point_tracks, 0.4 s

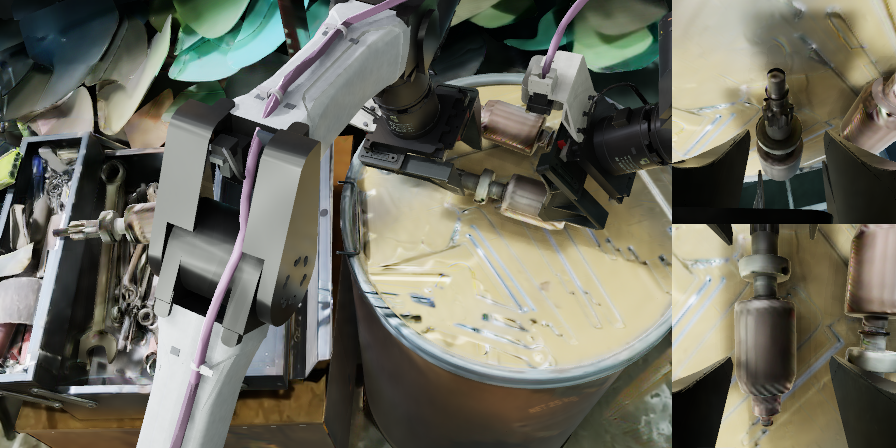R 236 -43 752, -57 12 81, 41 -82 41, 72. L 139 -66 782, 32 41 86, 38 -88 28, 57. Camera 697, -9 -51 -86
0: (661.8, 162.0, 0.655)
1: (543.4, 218.6, 0.733)
2: (567.3, 150.5, 0.771)
10: (440.3, 105.8, 0.679)
11: (471.8, 135.9, 0.792)
12: (448.9, 194.8, 0.771)

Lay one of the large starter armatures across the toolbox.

0: (653.0, 182.5, 0.670)
1: (537.9, 236.9, 0.747)
2: (562.1, 171.9, 0.787)
10: (437.6, 119.7, 0.695)
11: (468.5, 149.6, 0.808)
12: (445.6, 206.5, 0.786)
